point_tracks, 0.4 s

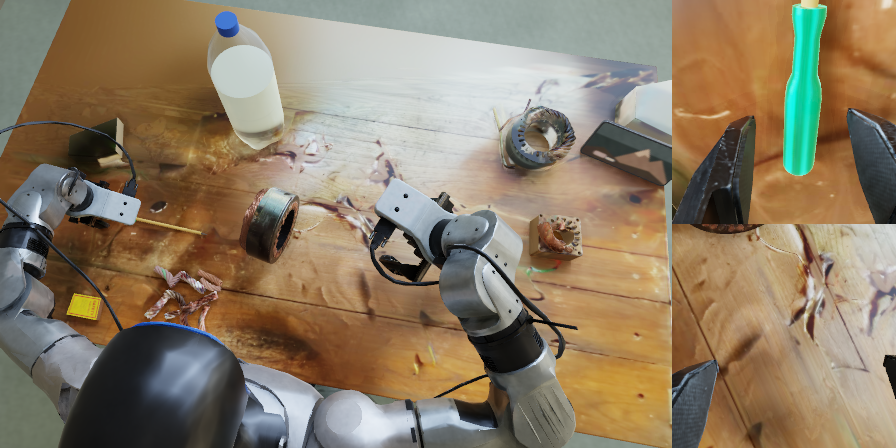R 89 14 605, -38 -4 92, 56 -80 20, 81. L -435 -23 827, -5 21 98, -22 95 -22, 41. Camera 797, 0 -30 -95
0: (454.4, 240.9, 0.494)
1: (380.3, 263.9, 0.595)
2: (418.6, 205.6, 0.614)
10: (74.4, 194.7, 0.710)
11: (102.9, 227.4, 0.820)
12: (113.8, 197.1, 0.834)

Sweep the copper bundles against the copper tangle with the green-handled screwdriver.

0: (454.4, 240.9, 0.494)
1: (380.2, 264.2, 0.594)
2: (419.0, 205.1, 0.614)
10: (48.9, 189.9, 0.649)
11: (84.0, 227.2, 0.762)
12: (98.5, 182.5, 0.773)
